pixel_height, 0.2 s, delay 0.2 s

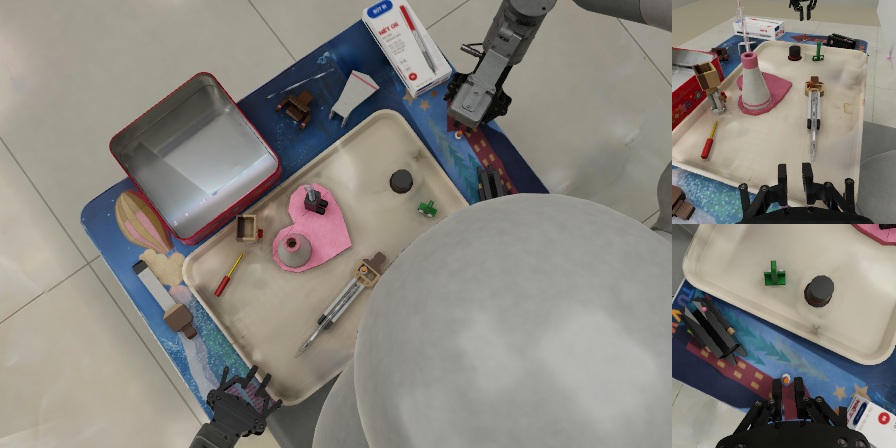R 188 1172 341, -23 87 -44, -89 -1 45, 12. L -109 1178 -29, 48 34 81, 86 0 -51, 15. Camera 1241, 0 99 16, 100 0 0

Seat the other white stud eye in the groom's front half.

R467118068500498500499 L256379064500499500499
